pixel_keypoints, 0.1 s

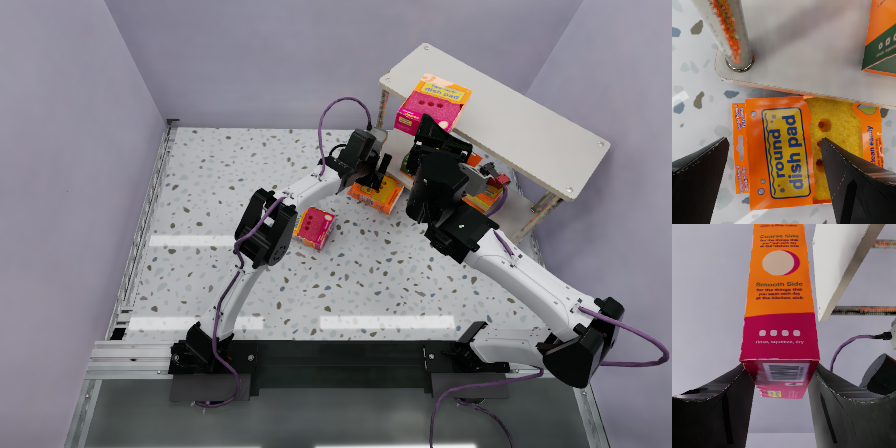R 174 -186 718, 33 -82 47, -1 49 87, 39. L 98 -148 1096, 44 -24 86, 84 44 -31, 77. Camera 962, 3 -47 -88

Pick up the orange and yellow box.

R570406537592328538587357528 L517434499548436498518415501
